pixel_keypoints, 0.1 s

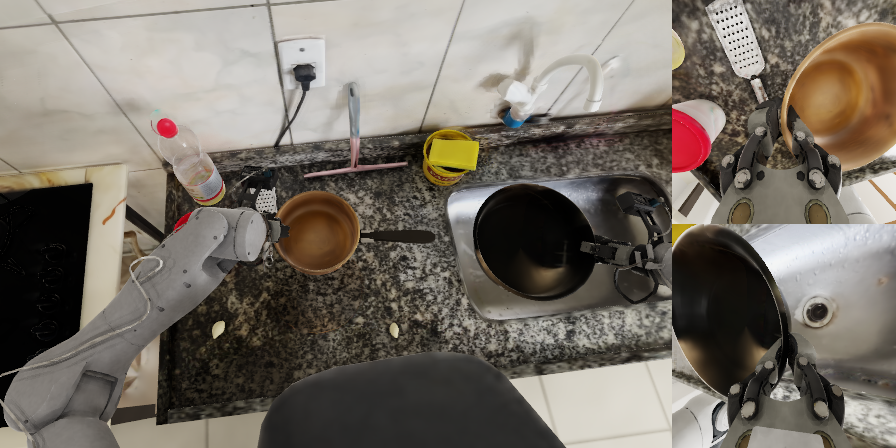R 538 49 875, -35 -15 93, 92 12 36, 6. L -125 8 863, 17 -3 98, 98 9 -17, 5. Camera 908, 0 -37 -93

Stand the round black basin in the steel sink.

R793565556736546552743547548 L430501506450496508442497505
